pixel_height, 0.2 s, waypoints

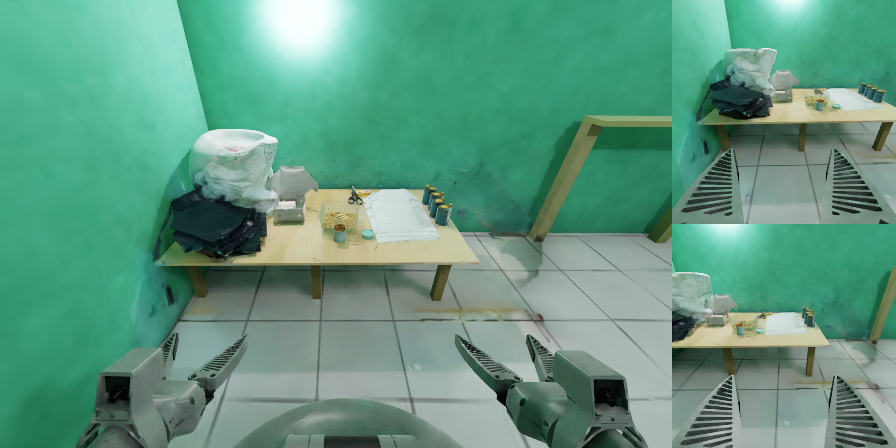R 291 448 299, 1 37 93, 100 -1 -1, 119. L -228 447 301, 2 37 93, 100 0 -2, 119. Base. Camera 678, 0 54 84, 100 0 0

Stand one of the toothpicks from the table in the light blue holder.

R495342231500500500499 L210340232500500500499 B509504498
